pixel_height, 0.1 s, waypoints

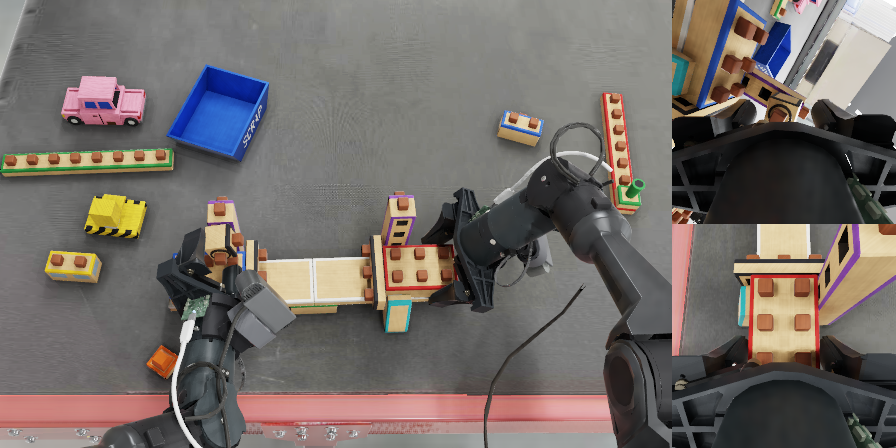R 161 774 341, -48 88 -3, -4 1 100, 63. L -123 698 316, -7 27 96, -48 -85 21, 53. Camera 840, 3 88 47, 100 -3 0

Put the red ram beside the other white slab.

R439270065500499499460 L218254144500501497501
